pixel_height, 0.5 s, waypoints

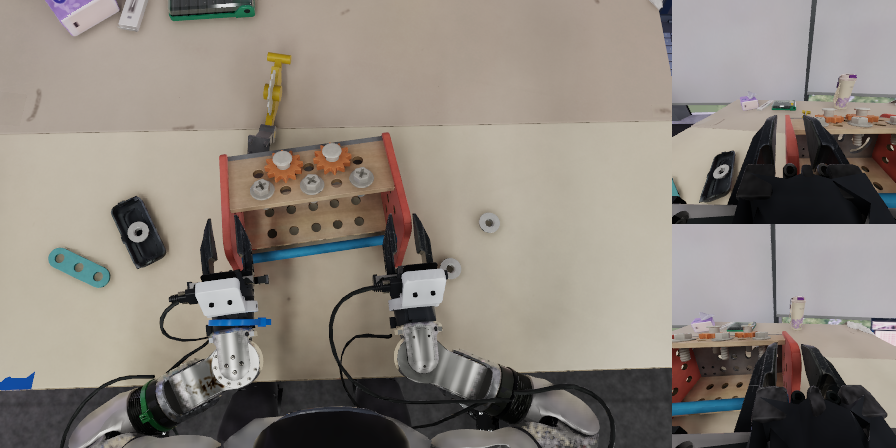R 93 674 184, -10 -5 99, 100 0 10, 27. L -134 661 175, -14 -9 99, 99 1 14, 29. Camera 847, 1 97 26, 100 -1 0

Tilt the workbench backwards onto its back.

R404212167503495501501 L226235170500500499501
